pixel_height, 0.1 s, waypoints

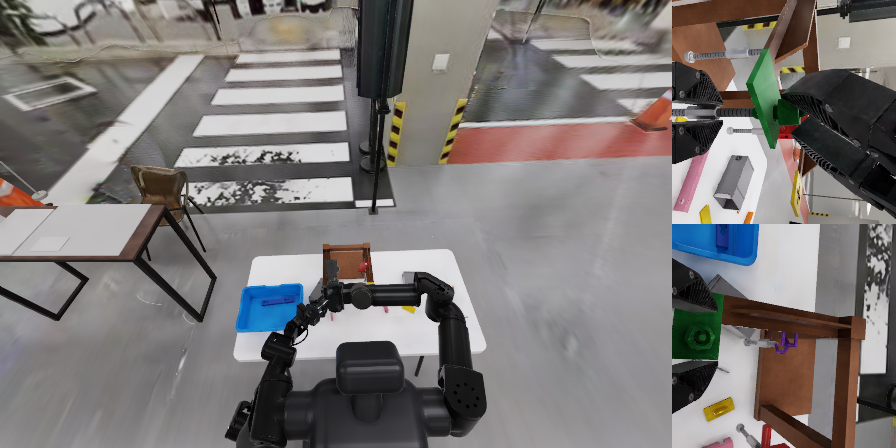R -47 1082 573, -6 79 60, 99 0 11, 44. L -54 1173 568, 69 13 72, 72 0 -69, 13. Camera 1376, -2 76 65, 100 3 0

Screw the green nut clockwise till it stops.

R333286295501483500501 L332296203500500500487
